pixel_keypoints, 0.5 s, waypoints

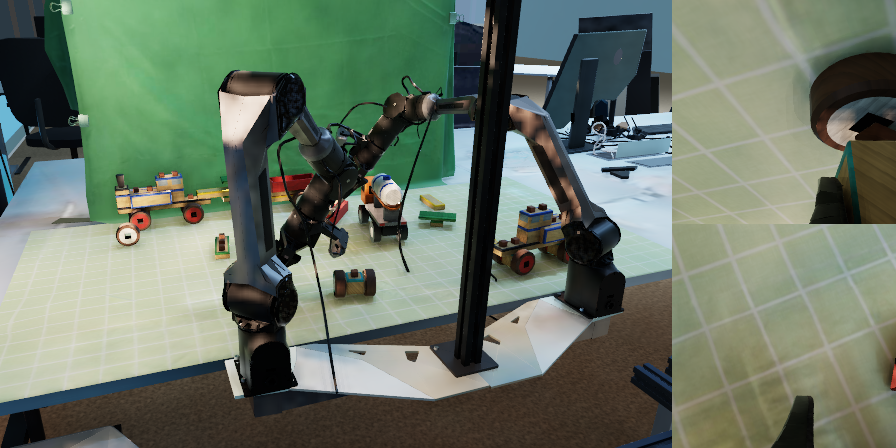R 20 -91 1289, -56 74 36, 3 -41 91, 72. L -109 78 1013, -50 79 36, -10 36 -93, 43. Camera 499, 0 -93 -36

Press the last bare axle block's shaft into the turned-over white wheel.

R538383500508452503509434498 L473492502440577508444559497
